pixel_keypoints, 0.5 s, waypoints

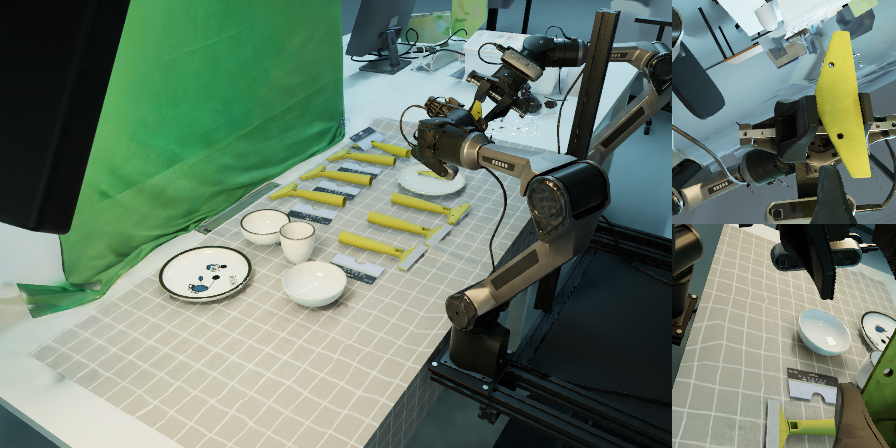R 291 -224 1227, -64 66 -38, -76 -60 24, 28. L 254 -205 1159, 43 -33 84, -76 -63 15, 38. Camera 746, 0 -86 -52

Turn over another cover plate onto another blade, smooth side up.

R676275486656332481640313476 L616358497623327496645351496
